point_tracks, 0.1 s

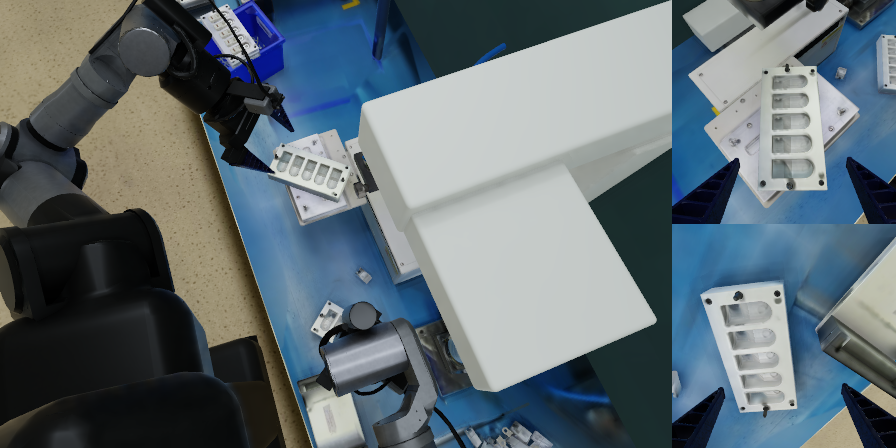R 18 230 860, -4 25 97, -58 78 -22, 93. L -102 -137 829, 64 47 61, -36 88 -29, 89. Camera 968, 0 -31 -95
0: (350.1, 346.4, 0.744)
1: (362.4, 320.7, 0.872)
2: (328.1, 370.9, 0.847)
10: (228.5, 108.0, 0.756)
11: (268.0, 174.5, 0.813)
12: (292.0, 124.3, 0.845)

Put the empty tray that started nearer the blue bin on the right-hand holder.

0: (356.5, 329.7, 0.754)
1: (363.3, 306.0, 0.885)
2: (332.9, 358.5, 0.854)
10: (228.5, 108.0, 0.756)
11: (268.0, 174.5, 0.812)
12: (292.0, 124.4, 0.845)
